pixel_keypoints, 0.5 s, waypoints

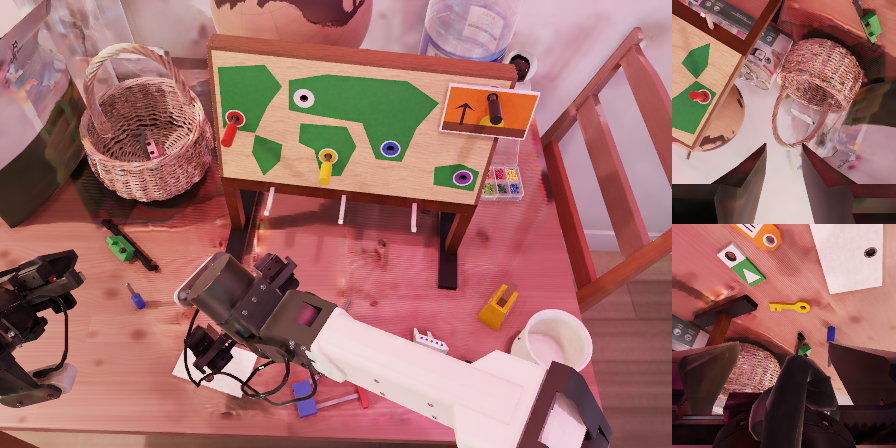R -137 109 759, -38 -2 92, -66 71 -26, 78. L -299 40 613, 16 -47 87, -89 30 33, 25. Camera 849, 3 -52 -85

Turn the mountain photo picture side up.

R375657611375638599344739566 L149660499210563500242545497
